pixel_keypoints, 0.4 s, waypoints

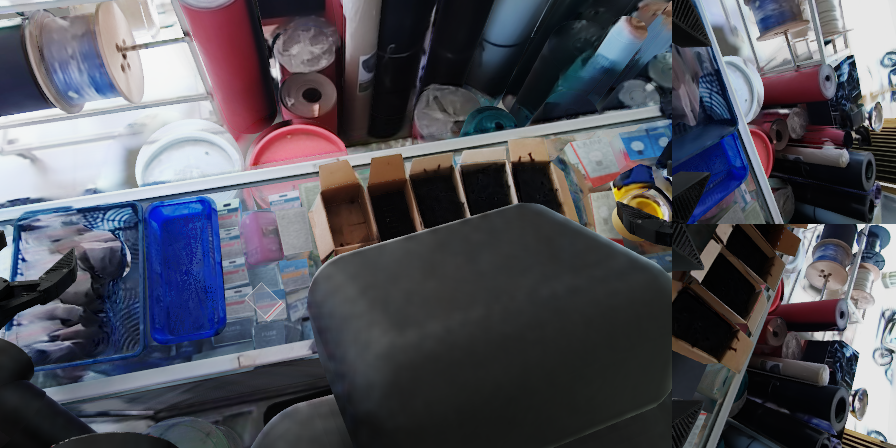R 451 -60 731, -45 -40 80, 81 -56 18, 103. L -425 25 708, 16 -51 85, 97 23 -5, 103. Camera 902, 0 -36 -93

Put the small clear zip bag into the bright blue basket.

L215516546310514549250437545
